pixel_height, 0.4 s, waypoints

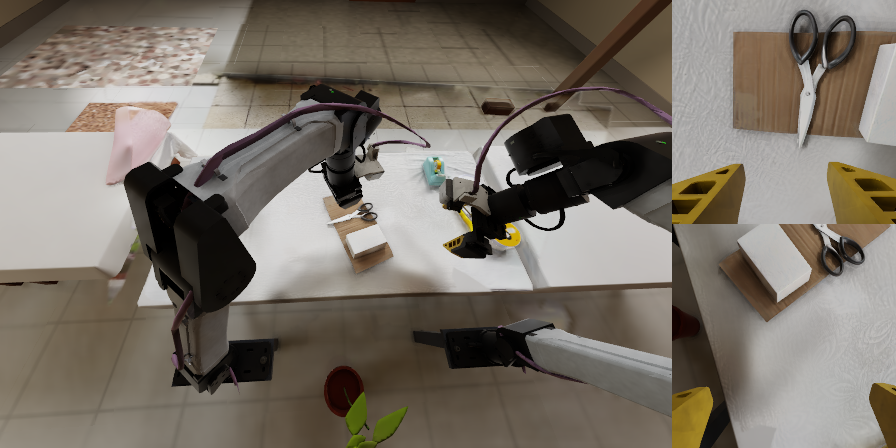R 255 376 191, -45 89 10, 23 0 97, 94. L 28 419 301, 9 98 15, 45 10 -89, 49. Camera 971, 3 89 45, 100 -3 0

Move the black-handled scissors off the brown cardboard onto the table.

R424236564499460504500 L352207476487518510499
